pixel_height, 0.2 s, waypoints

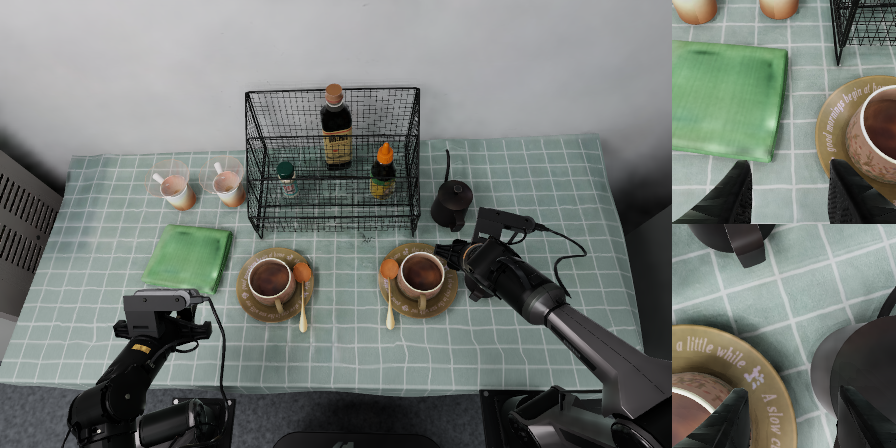R 221 749 284, 12 91 39, 96 0 -29, 36. L -291 671 180, 2 67 74, 100 0 -3, 30. Camera 873, -4 90 43, 100 5 0

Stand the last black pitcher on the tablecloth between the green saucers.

R465240120503482501501 L182303202500500500500
